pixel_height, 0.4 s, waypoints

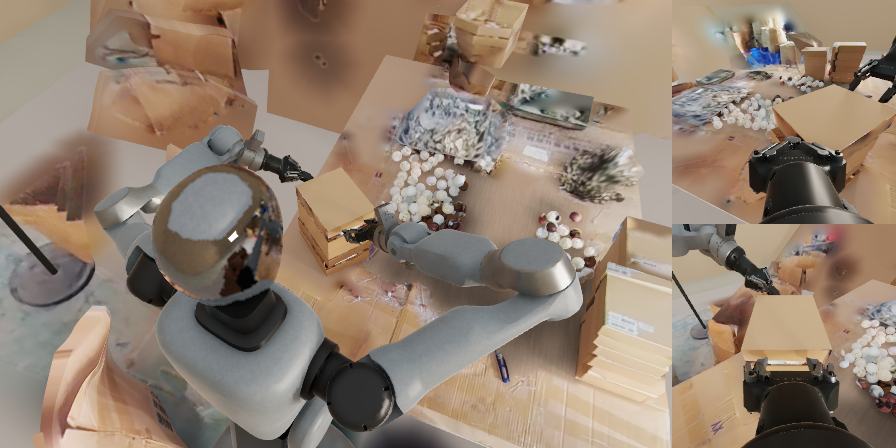R 50 1036 819, -39 63 67, 87 1 50, 71. L -66 1038 1001, 87 50 -1, -2 3 -100, 0. Camera 1273, 0 78 62, 100 0 0

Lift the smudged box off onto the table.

R355231241501498500499 L318189237499502499500
